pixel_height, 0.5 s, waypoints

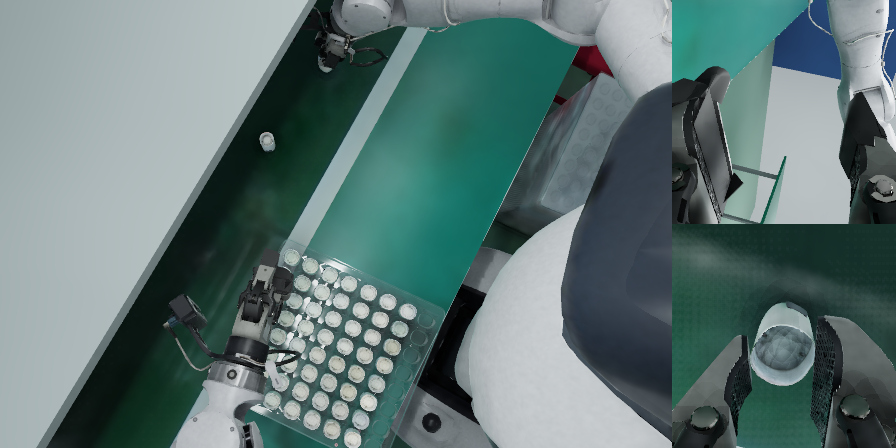R -22 959 513, -32 95 5, 19 1 98, 28. L -90 738 75, 23 24 94, -3 -97 25, 46. Camera 1011, 0 98 18, 100 0 0

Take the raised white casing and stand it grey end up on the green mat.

R328068132458511515472 L288245255500500500501
